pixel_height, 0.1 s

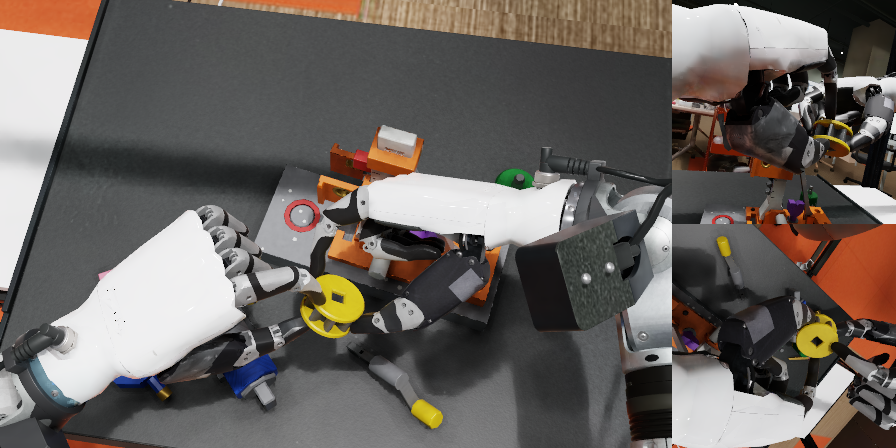R 1 550 188, -67 57 -47, -64 -12 76, 37, tips 11 77 184, 0 130 183, -11 82 116, -28 85 117, -46 87 119. L -16 542 176, 87 47 15, -39 85 -35, 20, tips 6 -83 183, -4 -122 179, -16 -84 118, -33 -83 117, -51 -87 118. Camera 765, 0 91 41, 100 0 0

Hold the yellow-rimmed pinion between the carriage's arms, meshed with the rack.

R338297215500500500504t500500500i500500500 L312311223500500500480m500500500
